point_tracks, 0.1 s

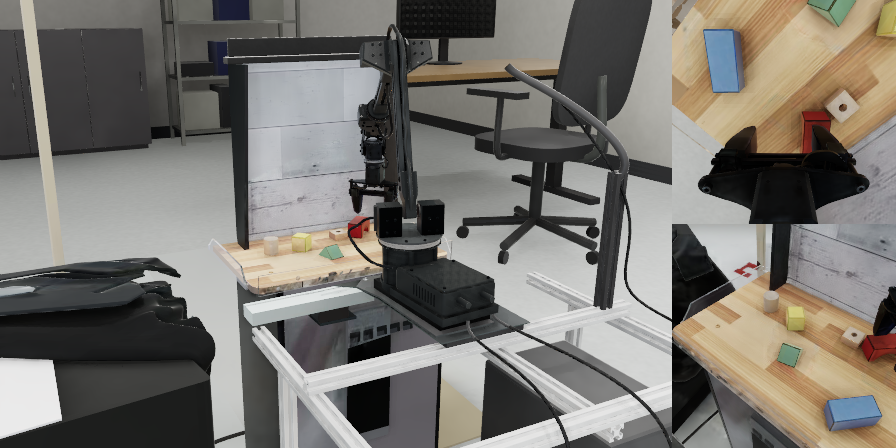R 74 -32 1384, 0 95 30, -95 -9 30, 51. Camera 436, -1 -96 -29
0: (373.7, 149.1, 1.348)
1: (390.1, 209.4, 1.374)
2: (355.9, 206.4, 1.395)

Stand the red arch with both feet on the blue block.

0: (367.6, 148.9, 1.365)
1: (384.4, 208.6, 1.388)
2: (350.5, 206.1, 1.409)
